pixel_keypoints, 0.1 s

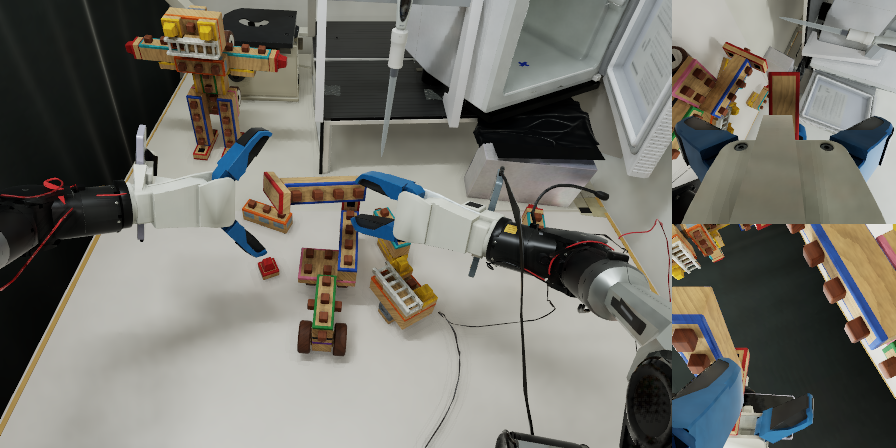R 39 -35 670, -79 -30 53, -10 92 38, 48. L -92 -45 662, 81 -15 57, 9 -92 -38, 29. Camera 705, 5 -66 -75

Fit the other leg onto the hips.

R594495519525427521519487519 L353469500437443509435463492
